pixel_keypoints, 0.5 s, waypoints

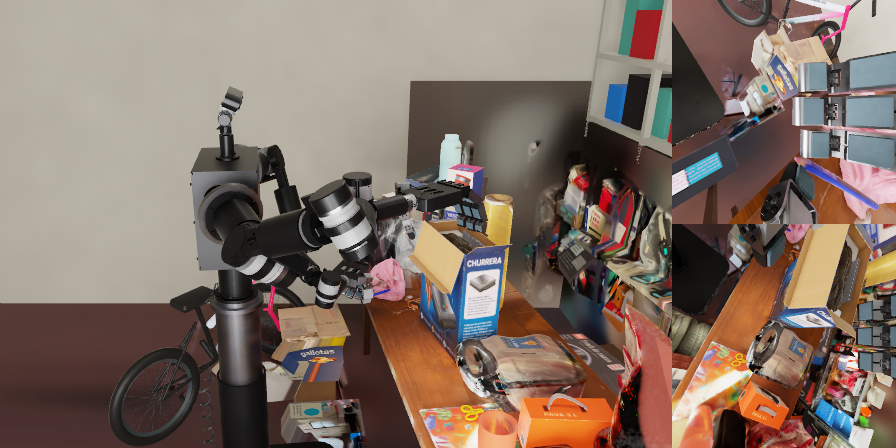R 253 21 1559, 2 91 42, -100 -1 7, 114, tips -112 -40 144, -161 -173 131, -136 -196 131, -109 -214 123. L 96 274 2145, 0 93 38, -27 -36 89, 5, tips -112 73 124, -89 87 117, -61 98 114, -40 118 107. Base. Camera 1027, 0 -94 -34

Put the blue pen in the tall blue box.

Rt500500500i500500500m501501500r500500500 L533495455528540457528543461t500500500i500500500
